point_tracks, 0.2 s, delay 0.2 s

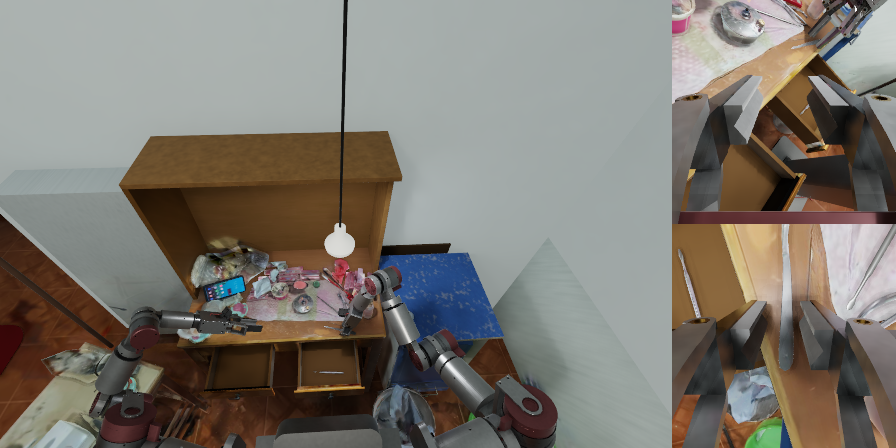R 31 413 1222, -24 63 74, 23 -70 68, 26. L -283 356 1088, 75 26 61, 59 17 -79, 35. Camera 1200, 1 -68 -73
0: (352.3, 315.9, 1.134)
1: (342.6, 334.0, 1.207)
2: (345.1, 323.3, 1.237)
10: (222.4, 323.0, 1.015)
11: (258.6, 328.8, 1.066)
12: (252.6, 322.0, 1.110)

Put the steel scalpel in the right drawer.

0: (352.1, 316.1, 1.136)
1: (342.5, 334.2, 1.208)
2: (345.0, 323.3, 1.240)
10: (222.4, 323.1, 1.015)
11: (258.7, 328.9, 1.066)
12: (252.5, 321.9, 1.110)
